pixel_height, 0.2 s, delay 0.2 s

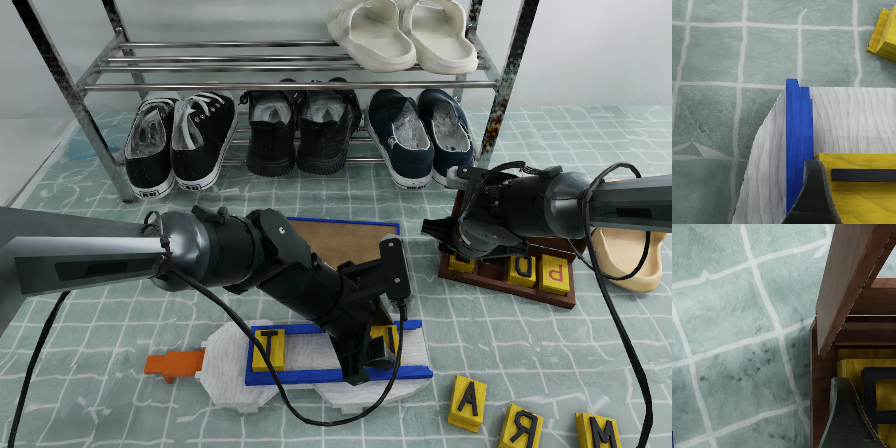R 200 492 421, 15 86 48, 95 0 -30, 36. L 58 460 245, 59 81 2, 3 0 -100, 48. Camera 527, 0 72 69, 100 0 0

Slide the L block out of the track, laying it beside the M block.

R473233069500500500498 L386340067500500500498
